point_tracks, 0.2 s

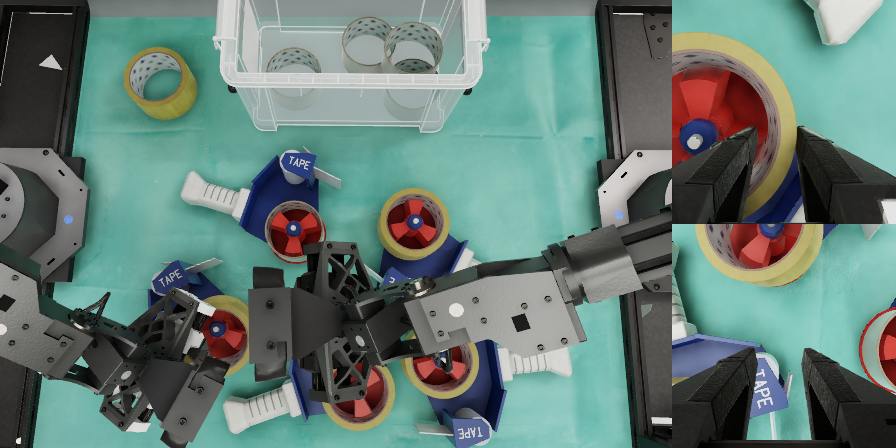R -46 108 529, -58 18 80, -5 -98 18, 21. L -174 175 594, 31 35 89, -47 87 -18, 20. Camera 687, -1 -19 -98
0: (361.7, 318.3, 0.434)
1: (295.9, 339.1, 0.526)
2: (294.6, 301.7, 0.533)
10: (132.5, 353.0, 0.488)
11: (189.7, 377.8, 0.590)
12: (206.3, 348.4, 0.598)

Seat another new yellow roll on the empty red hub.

0: (361.8, 318.3, 0.434)
1: (295.9, 339.1, 0.526)
2: (294.6, 301.7, 0.533)
10: (134.7, 349.2, 0.492)
11: (189.4, 374.5, 0.596)
12: (206.2, 344.6, 0.603)
